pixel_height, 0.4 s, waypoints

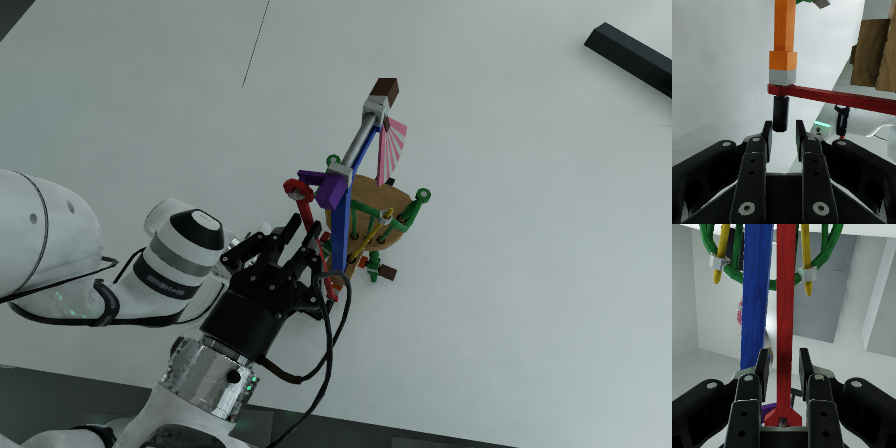R -36 408 200, 45 5 89, -89 12 44, 27. L -25 708 163, 81 45 -38, 43 -89 -16, 25. Camera 756, 1 89 45, 100 -1 0

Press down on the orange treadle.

R303225353502499500501 L320313047501500500499
